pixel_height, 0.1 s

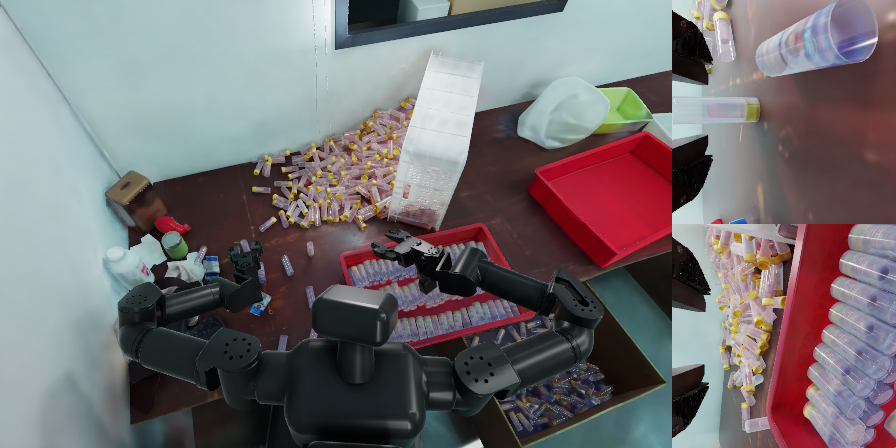R 151 1061 675, -51 54 66, -80 -1 -61, 46. L -322 1181 721, -26 55 80, -95 -1 -30, 44. Camera 1234, 0 82 57, 100 0 0

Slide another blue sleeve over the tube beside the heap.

R381239173500500500501 L244243077495501498505
